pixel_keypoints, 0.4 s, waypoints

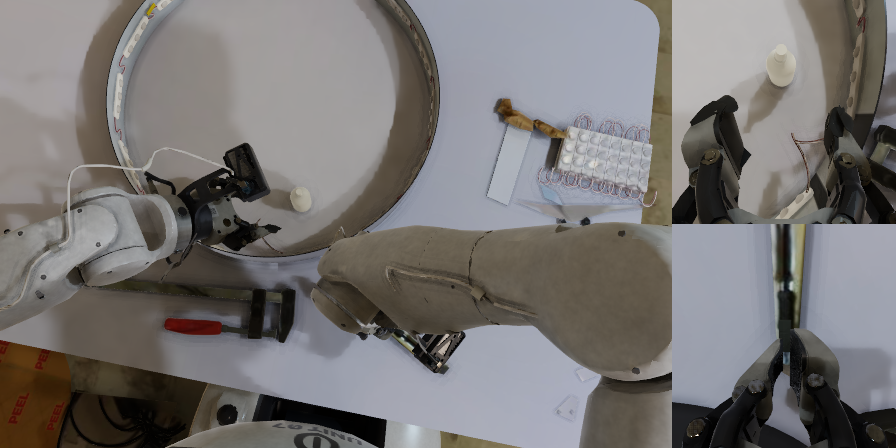R 73 149 853, 20 34 92, -63 77 -14, 5. L -111 -26 820, 64 -16 75, 42 89 -17, 64. Camera 897, 0 -18 -98

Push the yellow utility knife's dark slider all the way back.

R535618512550634510542648511 L360494500439514500415436501
